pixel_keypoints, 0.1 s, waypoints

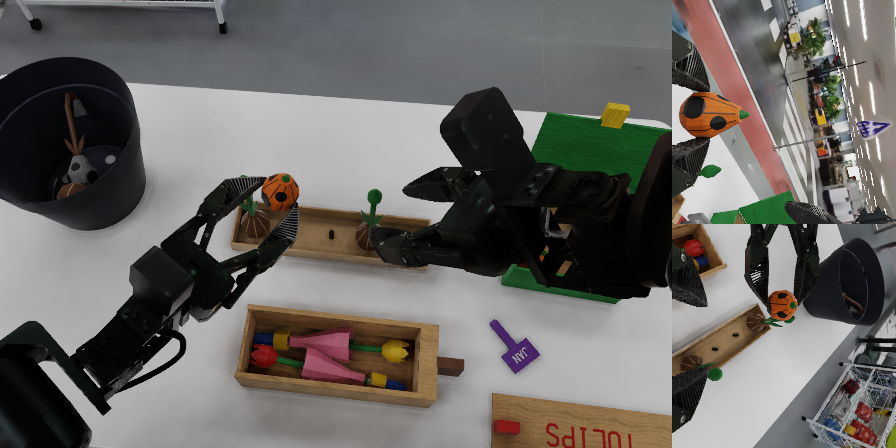R 60 -13 641, -56 -9 83, 63 -69 35, 57. L -68 -33 690, 59 -66 47, 76 64 -5, 43. Camera 831, 0 -43 -90

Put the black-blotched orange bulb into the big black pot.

R691453490595512506620427496 L326548506398445516385431513
